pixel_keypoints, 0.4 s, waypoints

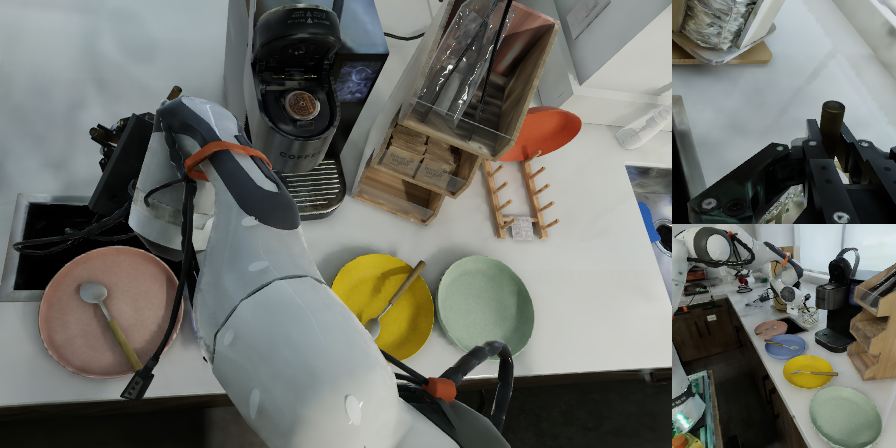R -358 -136 766, -80 -43 43, 46 -89 -3, 16. Camera 864, 25 -38 -89

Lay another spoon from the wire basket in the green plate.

R320413500268378500273360500
